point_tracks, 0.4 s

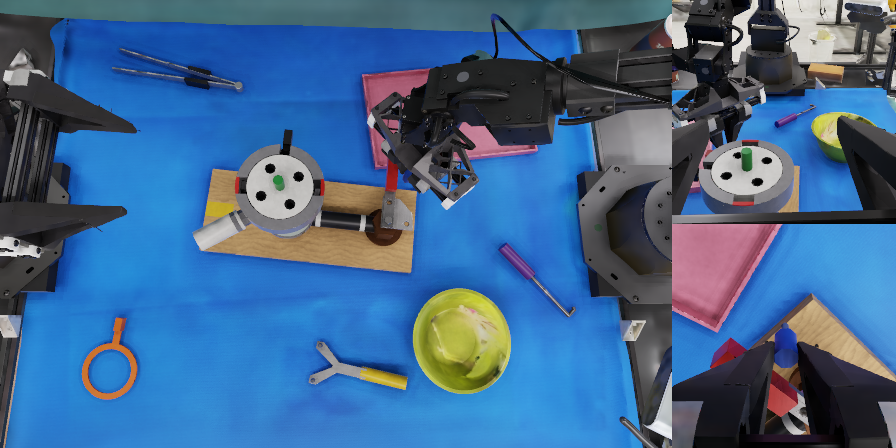R 104 -73 628, 1 23 97, 63 75 -18, 12. L -183 -47 377, 100 3 4, -2 97 -24, 67. Camera 668, 3 -21 -98
0: (427.2, 135.7, 0.511)
1: (403.3, 163.3, 0.631)
2: (418.5, 180.0, 0.625)
10: (-33.0, 163.3, 0.372)
11: (108.5, 218.7, 0.366)
12: (122.5, 119.9, 0.387)

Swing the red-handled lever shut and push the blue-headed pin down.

0: (449.9, 112.9, 0.455)
1: (416.8, 149.3, 0.573)
2: (427.2, 161.1, 0.571)
10: (-33.1, 163.2, 0.372)
11: (108.5, 218.7, 0.366)
12: (122.4, 119.8, 0.387)
